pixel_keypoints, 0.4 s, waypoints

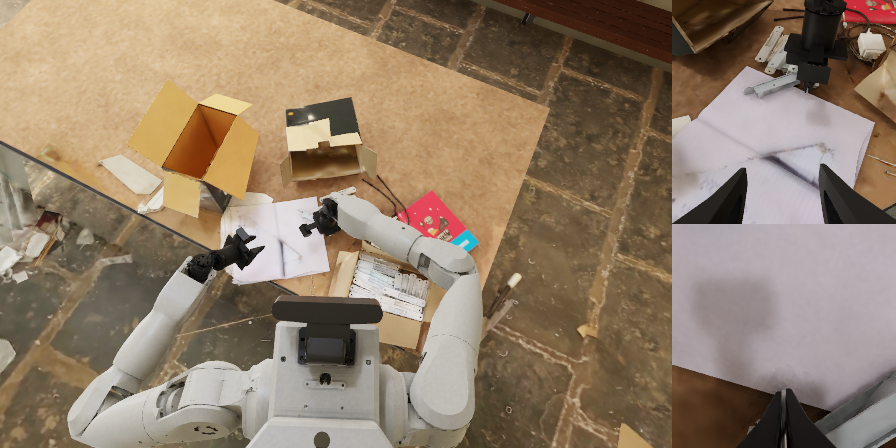R -52 30 1508, -23 45 87, -48 -83 30, 3. L -256 62 1301, 65 -31 70, 64 71 -28, 45. Camera 1447, 1 -36 -93

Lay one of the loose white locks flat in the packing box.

R497473435491500440489495438 L391548500429541499415516501
